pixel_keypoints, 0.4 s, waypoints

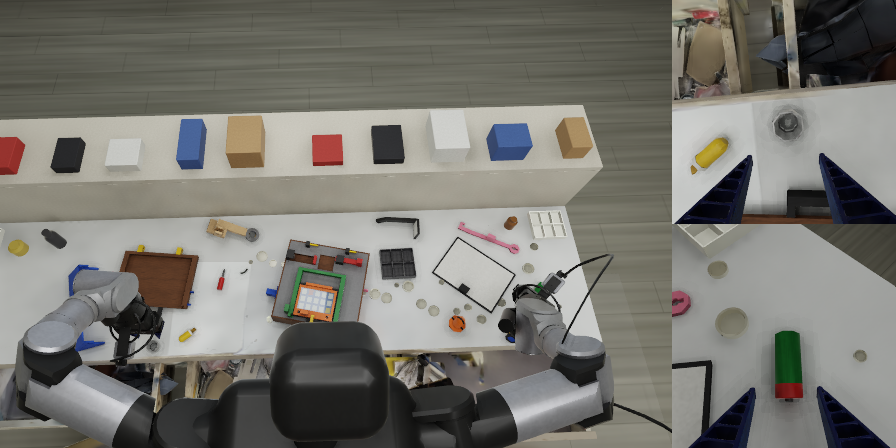R 580 209 1340, 45 -16 88, 75 61 -27, 49. L -512 306 1257, -1 64 77, -100 -2 0, 55. Camera 1341, 1 -42 -91

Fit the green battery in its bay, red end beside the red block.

R696622518690593516708613518 L299635500299667500328668500
